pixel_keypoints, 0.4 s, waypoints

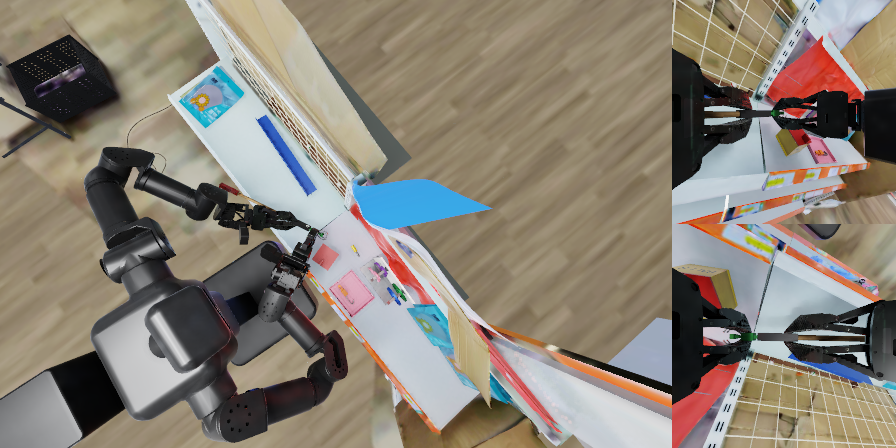R -81 33 1110, 29 -56 78, 28 -73 -63, 16. L -160 -7 1117, 93 11 35, -32 71 62, 16. Camera 1194, 0 -12 -99

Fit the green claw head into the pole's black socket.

R466540500477513496478509505 L429492500459500496461494505
